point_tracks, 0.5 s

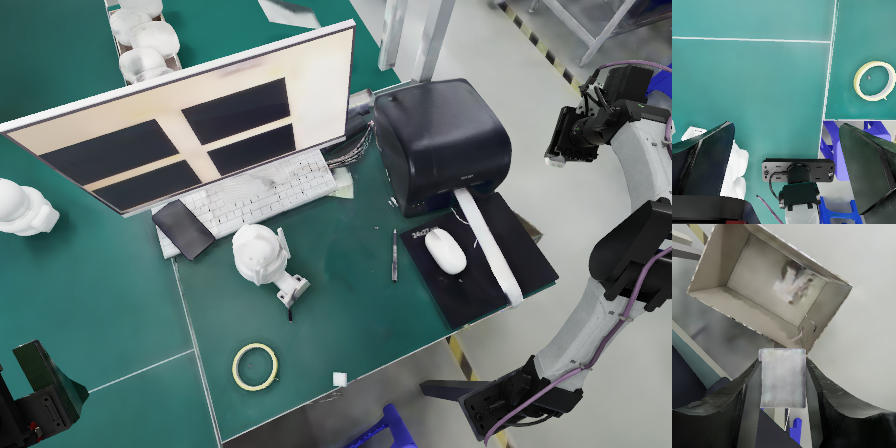R 505 -161 831, 13 -13 98, 96 25 -10, 33. L -364 226 447, -18 -4 98, 92 -36 16, 87. Camera 806, 1 -39 -92
0: (585.5, 149.5, 0.713)
1: (545.0, 150.9, 0.834)
2: (568.9, 156.2, 0.829)
10: (-41.9, 478.7, 0.329)
11: (84.6, 388.8, 0.456)
12: (-6.4, 427.2, 0.439)

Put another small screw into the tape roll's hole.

0: (585.5, 149.6, 0.713)
1: (537.2, 149.1, 0.835)
2: (576.8, 157.9, 0.827)
10: (-41.9, 478.9, 0.329)
11: (84.7, 388.9, 0.455)
12: (-6.3, 427.2, 0.439)
